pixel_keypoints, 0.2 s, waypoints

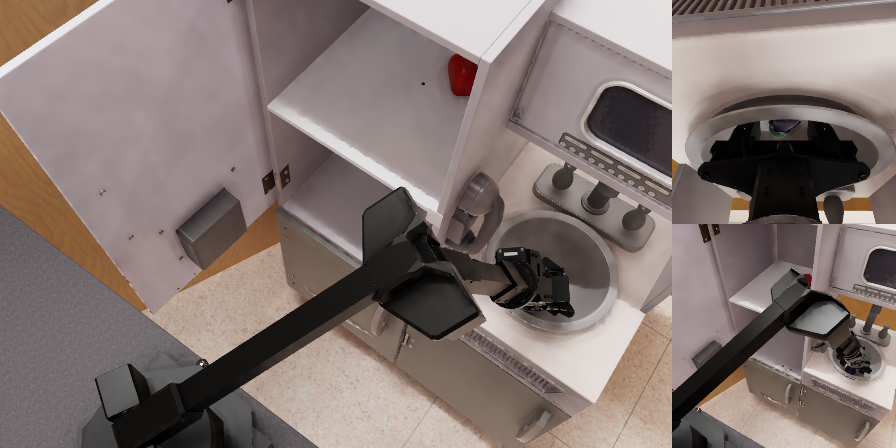R 265 86 817, 33 13 93, -73 -59 34, 45. Camera 827, 0 -47 -88

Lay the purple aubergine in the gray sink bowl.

R697590504724622502680572505
